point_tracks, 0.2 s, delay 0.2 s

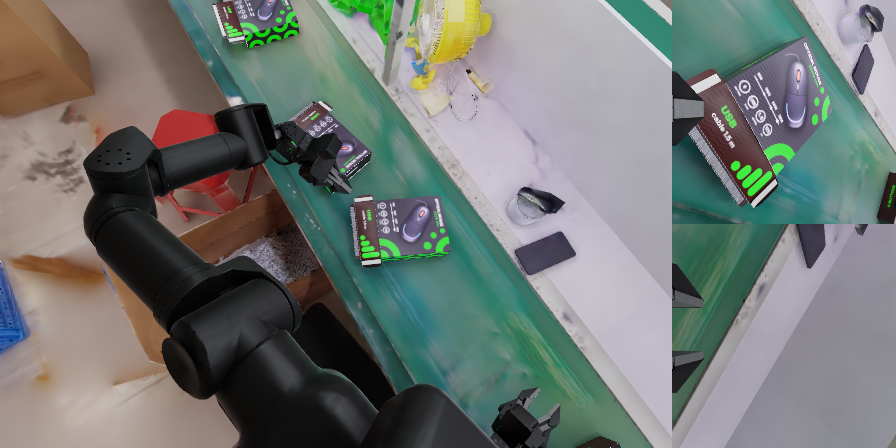R 439 378 720, 82 -35 46, 57 49 -66, 34. L 22 -89 859, 67 52 52, -45 85 -27, 0. Camera 920, 0 -30 -95
0: (510.4, 438.5, 0.665)
1: (531.6, 392.3, 0.738)
2: (556.4, 413.5, 0.702)
10: (310.8, 159.1, 0.796)
11: (342.8, 192.1, 0.856)
12: (346.4, 185.6, 0.862)

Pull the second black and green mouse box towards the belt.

0: (497.8, 415.9, 0.677)
1: (516.1, 364.8, 0.744)
2: (541.9, 381.7, 0.708)
10: (310.7, 159.1, 0.797)
11: (342.8, 192.0, 0.856)
12: (346.3, 185.5, 0.862)
